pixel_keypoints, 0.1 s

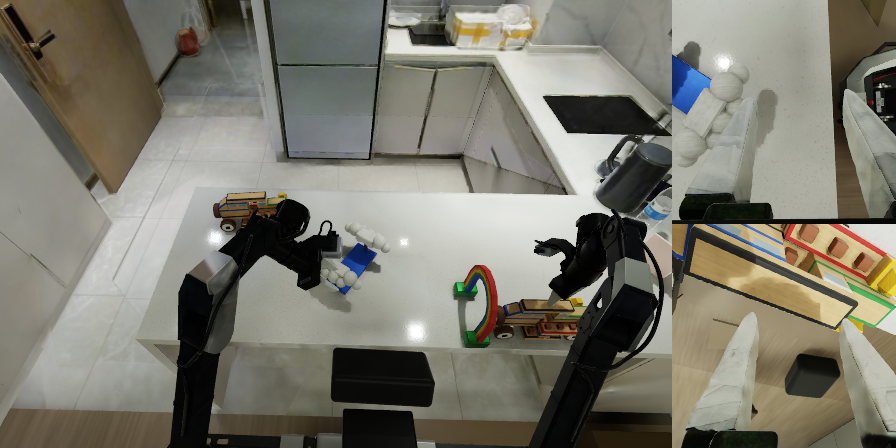R 557 182 866, 9 64 76, 89 -40 23, 48. L -11 123 818, 68 48 56, -3 77 -64, 50. Camera 957, 1 -64 -77

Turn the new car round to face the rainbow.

R746573501716626492730597510 L458545500495600497496558503
